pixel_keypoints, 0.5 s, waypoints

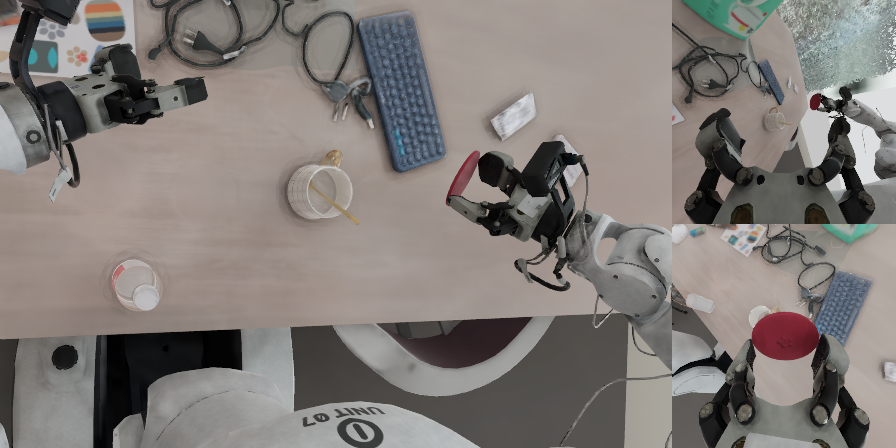R 184 -61 797, -81 -48 34, 59 -66 47, 81. L -175 -160 607, 71 -44 55, 70 33 -64, 120. Camera 877, 42 5 -91

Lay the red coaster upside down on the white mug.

R605441419508412370527347329 L295323592420298509396323570
